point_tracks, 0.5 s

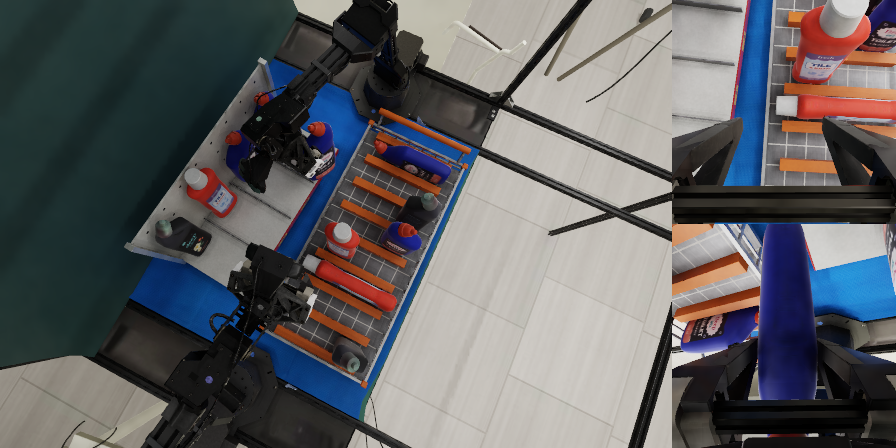R -58 -176 856, 44 -5 90, -62 -74 26, 44. L -93 92 702, 26 -37 89, 92 39 -10, 62. Camera 1029, 0 -21 -98
0: (283.0, 142.3, 0.748)
1: (319.9, 159.5, 0.848)
2: (303.7, 140.8, 0.864)
10: (260.9, 307.0, 0.595)
11: (307.2, 279.7, 0.698)
12: (269.2, 262.7, 0.706)

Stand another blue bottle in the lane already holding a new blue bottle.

0: (294.3, 140.3, 0.755)
1: (316.0, 142.8, 0.867)
2: (309.1, 138.7, 0.869)
10: (256.4, 304.7, 0.599)
11: (305.4, 280.4, 0.700)
12: (268.8, 259.8, 0.709)
